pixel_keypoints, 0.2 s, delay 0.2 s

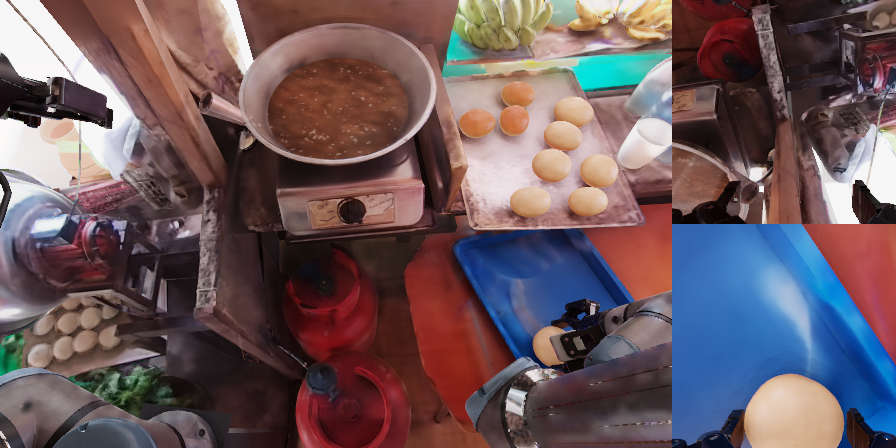R 431 241 763, -13 42 90, -28 85 -44, 81. L -320 -129 476, 8 1 100, -100 -5 8, 88. Camera 842, -5 -47 -88

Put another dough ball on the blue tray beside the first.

R790595435751585445733656449
